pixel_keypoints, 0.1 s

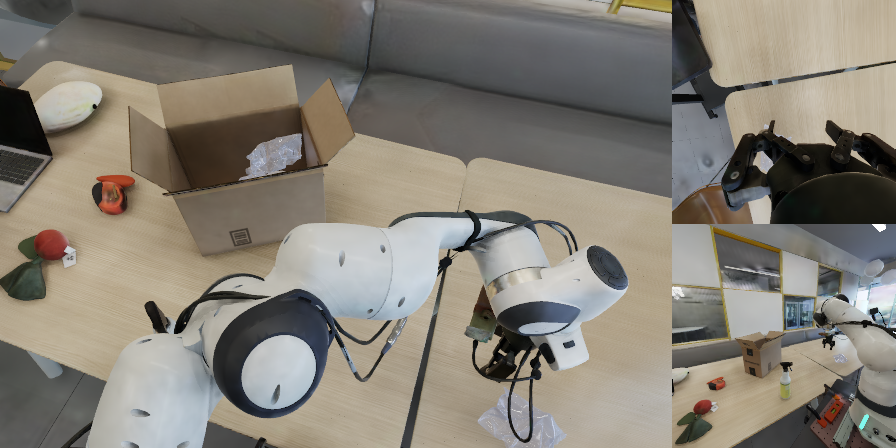R 301 252 891, -21 56 80, 44 -67 59, 88. Camera 1028, 0 -56 -83

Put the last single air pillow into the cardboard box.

R726727433685790450703720439
